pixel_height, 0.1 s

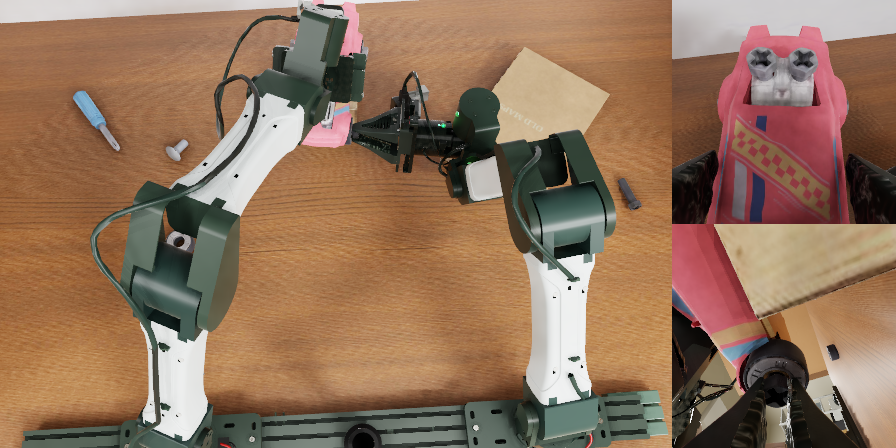R 27 789 433, -99 3 10, -2 93 -38, 18. L -28 742 525, 9 70 71, 99 0 -12, 88. Camera 886, -1 94 33, 100 1 0

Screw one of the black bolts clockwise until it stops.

R361130097490502501516 L324069137498500501489
